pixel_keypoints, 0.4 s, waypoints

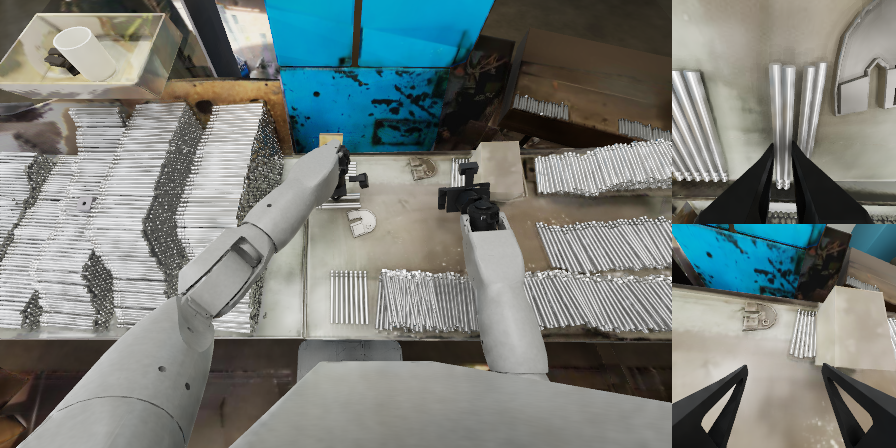R 369 -105 831, 11 -45 89, 98 -8 -16, 89. L -2 -96 931, 0 41 91, 5 91 -41, 20. Base. Head 0 66. Camera 840, -1 -40 -91

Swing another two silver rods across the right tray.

R633471500 L499430512500466513499455508 B500500500
